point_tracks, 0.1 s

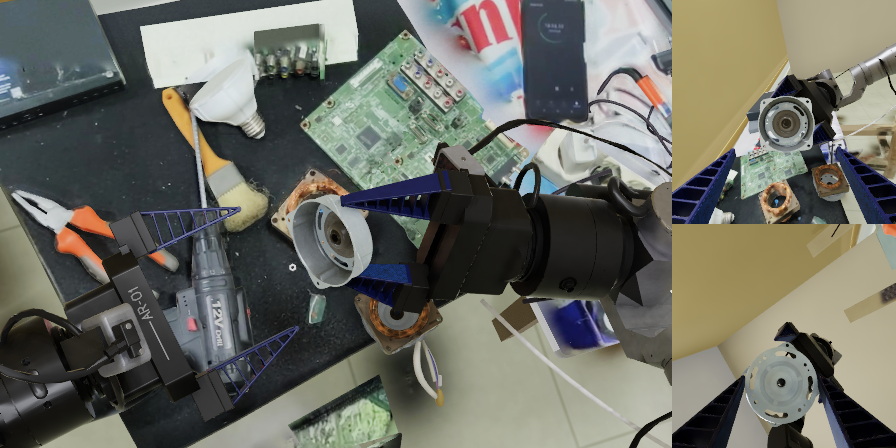R 4 9 812, -97 -12 -22, -24 72 65, 74. L -60 39 793, 89 -43 17, 44 90 1, 102. Camera 1022, 0 -22 -98
0: (480.9, 252.0, 0.838)
1: (355.4, 191.7, 0.781)
2: (327.3, 275.0, 0.842)
10: (117.5, 342.3, 0.772)
11: (292.9, 343.3, 0.794)
12: (224.7, 203.0, 0.792)

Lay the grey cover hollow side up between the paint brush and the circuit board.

0: (480.9, 252.1, 0.838)
1: (348.8, 211.1, 0.795)
2: (333.0, 257.9, 0.829)
10: (143.0, 330.5, 0.774)
11: (317.8, 334.3, 0.794)
12: (250.5, 192.2, 0.794)
